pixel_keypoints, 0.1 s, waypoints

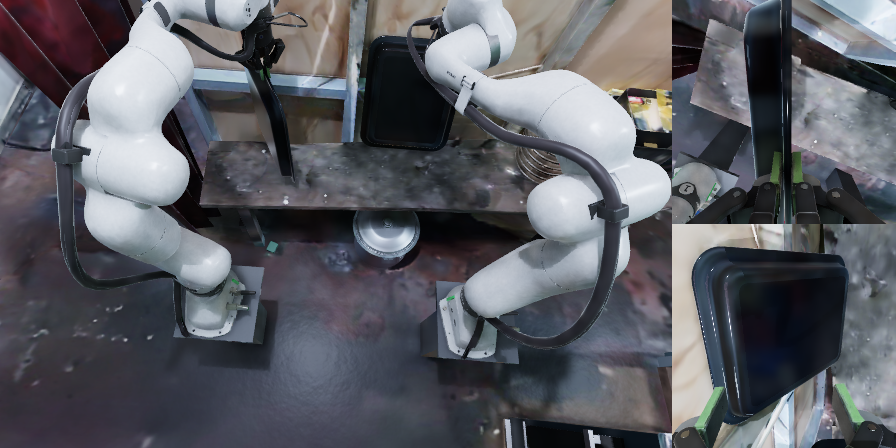R 284 -456 1080, 2 0 100, -8 100 1, 86. L -196 -413 1066, -2 41 91, 91 -37 19, 6. Camera 1220, 2 -41 -91

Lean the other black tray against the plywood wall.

R614224500603227500600283500 L426212494436267494430271495
